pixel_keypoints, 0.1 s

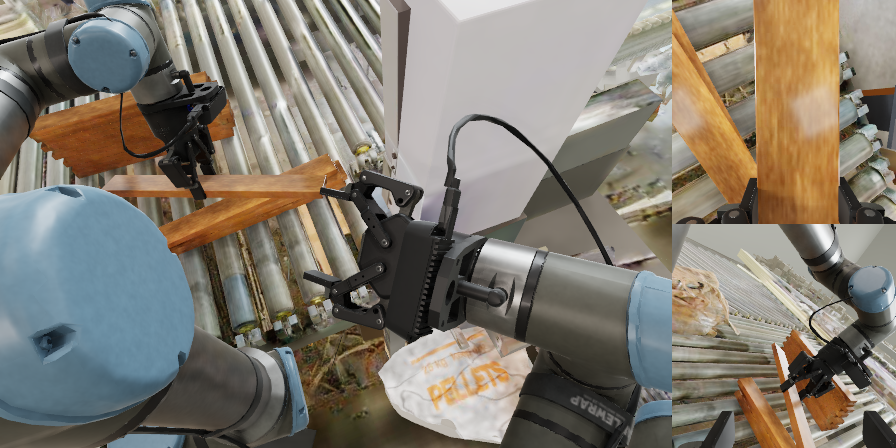R -22 10 427, -83 -23 51, 20 -97 -11, 87. L -240 -70 720, 20 76 62, -13 65 -75, 53. Camera 743, -13 -49 -86

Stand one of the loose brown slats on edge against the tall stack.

R543541614446558600460429574 L341354500367451522374436479
